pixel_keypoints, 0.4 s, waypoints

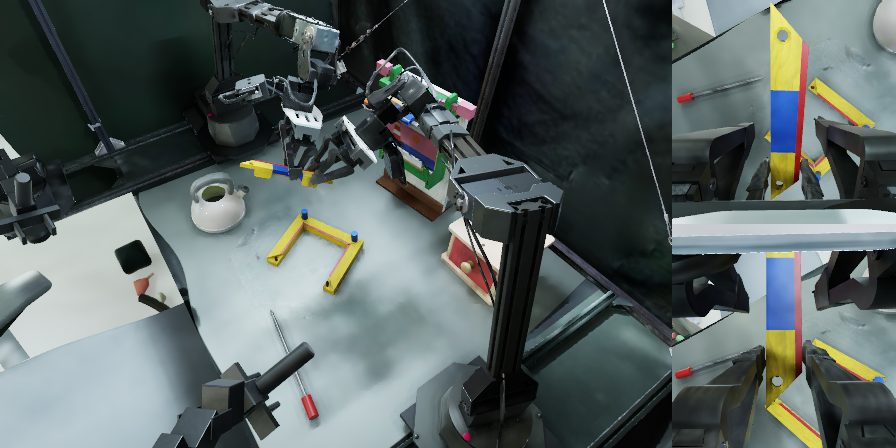R -41 -89 802, -73 64 26, -17 -53 83, 26. L -80 -99 784, -29 83 48, -20 -54 82, 48. Camera 794, -1 -65 -76

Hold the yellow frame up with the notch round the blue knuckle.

R526358500478430514477424487 L469313496450398498453425492
